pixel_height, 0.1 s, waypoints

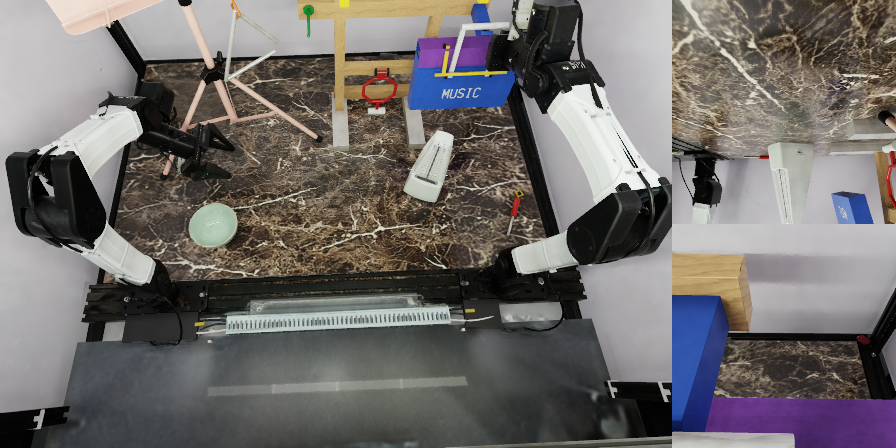R 336 561 646, -2 45 89, 100 0 3, 10. L -264 748 472, 74 68 1, -2 -1 100, 70. Camera 878, -1 92 38, 100 1 0

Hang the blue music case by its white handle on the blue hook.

R500040316500500500516 L228161131500501500499
